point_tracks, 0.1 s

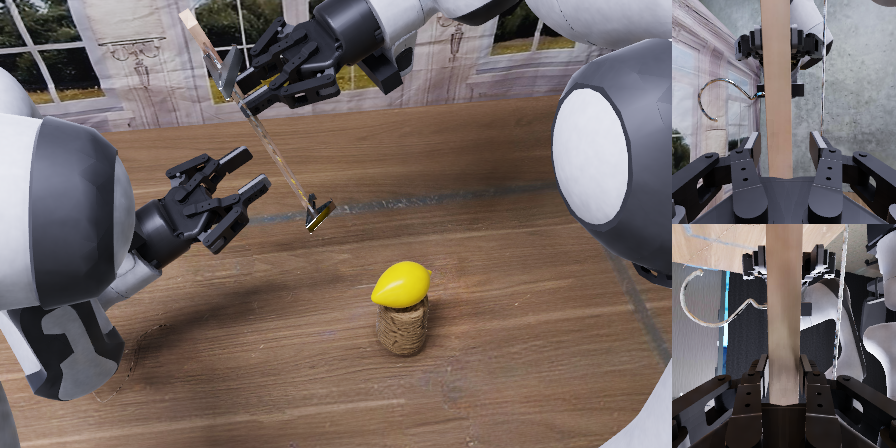R -95 -144 738, -83 56 -3, 48 67 -56, 26. L -108 -62 813, 82 -57 2, 48 68 -55, 45. Camera 879, 0 -64 -77
0: (340.2, 33.0, 0.742)
1: (241.7, 81.6, 0.751)
2: (258.7, 105.0, 0.725)
10: (165.3, 228.8, 0.811)
11: (258.4, 190.1, 0.795)
12: (236.4, 155.8, 0.831)

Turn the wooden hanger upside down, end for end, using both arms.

0: (340.2, 33.0, 0.742)
1: (246.3, 88.2, 0.744)
2: (253.7, 98.4, 0.732)
10: (174.8, 214.6, 0.811)
11: (268.6, 176.3, 0.797)
12: (246.6, 143.2, 0.833)
